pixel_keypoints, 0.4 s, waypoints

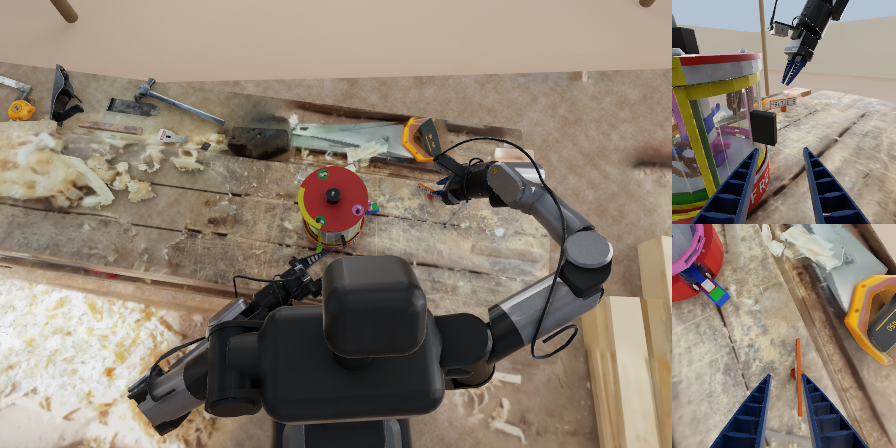R 291 -102 1251, -44 2 90, 50 -82 26, 28. L -9 96 1182, 80 -57 19, 60 76 -24, 41. Camera 1271, 1 -30 -95

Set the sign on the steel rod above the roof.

R637444528604458527610443525 L460592500502564501491542499
